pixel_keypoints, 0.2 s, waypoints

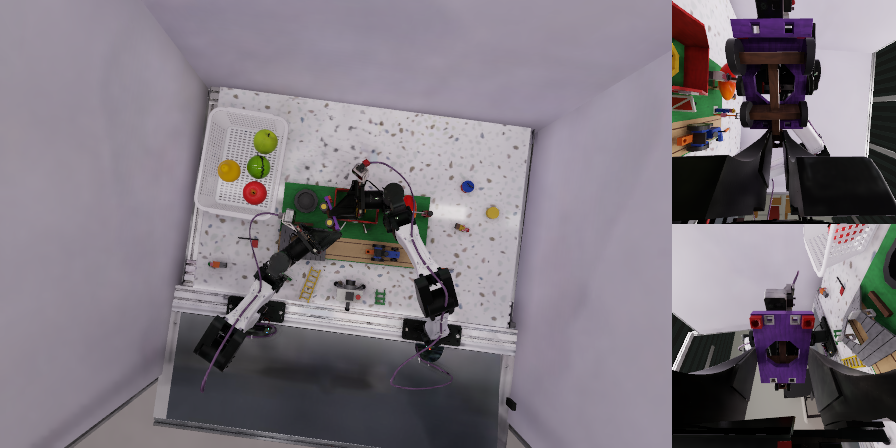R -5 -34 1222, -100 1 6, 7 12 99, 62. L 0 29 1215, 78 -62 3, -6 -12 -99, 14. Camera 1429, -1 -4 -100

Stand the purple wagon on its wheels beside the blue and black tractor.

R539482500497481505499486496 L469552501500514495500515507
